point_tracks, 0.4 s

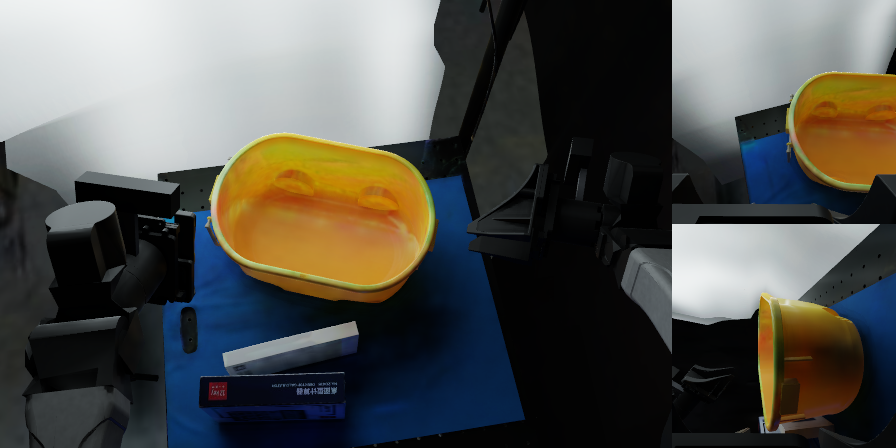R 185 19 856, -94 -16 29, 21 38 90, 59. L -194 41 762, 11 -43 89, 99 14 -6, 47. Camera 929, 0 -41 -91
0: (573.7, 254.7, 0.821)
1: (477.0, 227.4, 0.820)
2: (478.1, 249.3, 0.891)
10: (129.2, 316.4, 0.655)
11: (198.0, 263.1, 0.761)
12: (142.1, 254.9, 0.764)

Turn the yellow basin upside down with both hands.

0: (558.2, 250.6, 0.848)
1: (467.4, 223.5, 0.833)
2: (462.6, 249.0, 0.904)
10: (135.6, 305.3, 0.671)
11: (206.0, 258.5, 0.776)
12: (151.1, 248.3, 0.782)
